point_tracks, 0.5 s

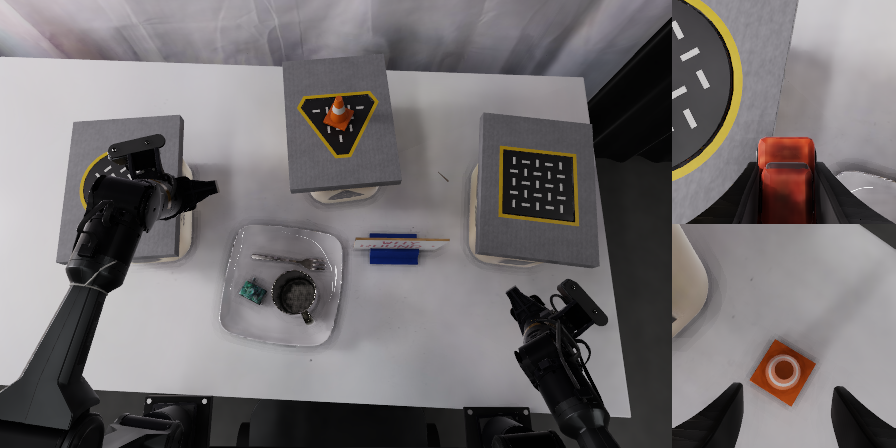R 376 175 759, 41 -3 91, 57 79 -24, 53. L -272 -48 706, -11 -10 99, 97 -23 9, 30. Camera 859, -1 -29 -96
0: (544.4, 337.5, 0.650)
1: (528.1, 302.9, 0.767)
2: (555.4, 336.6, 0.750)
10: (153.6, 199.0, 0.588)
11: (191.0, 192.8, 0.708)
12: (161.8, 199.3, 0.704)

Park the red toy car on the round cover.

0: (544.5, 337.5, 0.649)
1: (528.1, 302.7, 0.767)
2: (555.5, 336.6, 0.750)
10: (109.9, 184.2, 0.584)
11: (138.3, 179.5, 0.702)
12: (126.9, 184.3, 0.699)
